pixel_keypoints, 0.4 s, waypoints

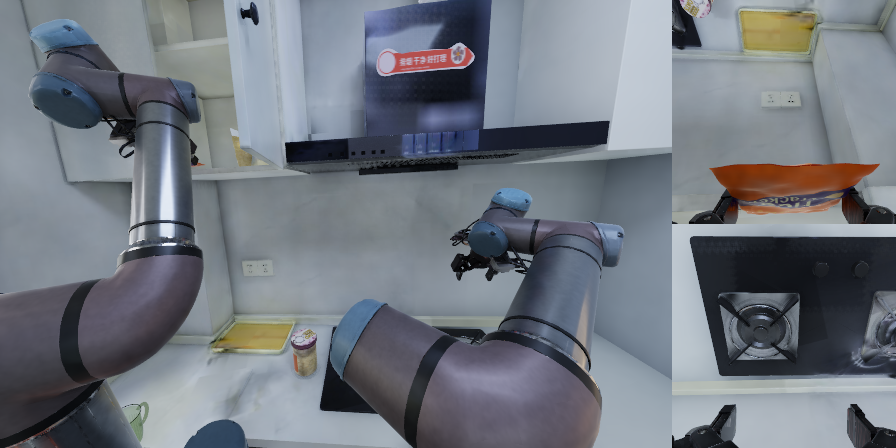R 450 179 719, 7 78 62, -99 1 11, 88. L -459 -181 649, 6 47 88, -100 4 5, 83. Camera 731, -5 -98 -17

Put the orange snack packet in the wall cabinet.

L353369713363411681388408680
